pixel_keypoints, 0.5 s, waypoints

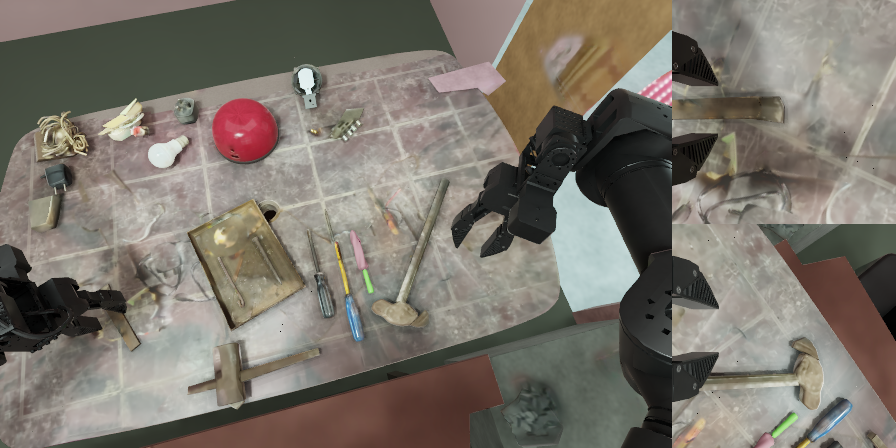R 255 38 683, -13 60 79, -92 -37 14, 42. L -449 179 714, 0 33 94, 79 -58 20, 46. Camera 774, 0 -34 -94

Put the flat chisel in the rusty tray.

R666468500652541499618520501 L241628542298621536265655535
